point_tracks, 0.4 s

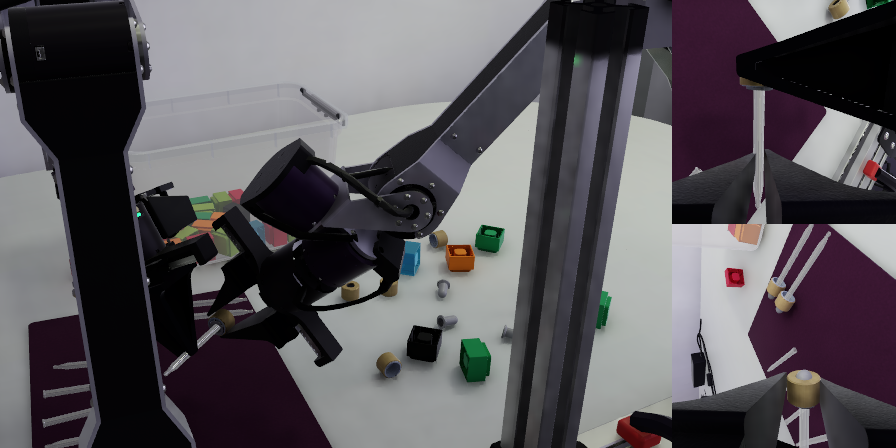R -108 94 782, -68 44 59, 59 80 8, 20. L -140 112 736, 43 88 20, 79 -26 -55, 5. Camera 518, 0 -89 -46
0: (305.6, 270.6, 0.711)
1: (212.4, 303.7, 0.781)
2: (237.4, 336.7, 0.784)
10: (119.5, 231.4, 0.712)
11: (192.6, 343.9, 0.729)
12: (174.0, 348.7, 0.743)

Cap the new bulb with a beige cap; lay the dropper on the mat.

0: (299.4, 277.2, 0.702)
1: (211.8, 319.0, 0.772)
2: (224.4, 335.4, 0.774)
10: (118.9, 230.2, 0.712)
11: (189.8, 343.0, 0.732)
12: (174.8, 346.7, 0.743)
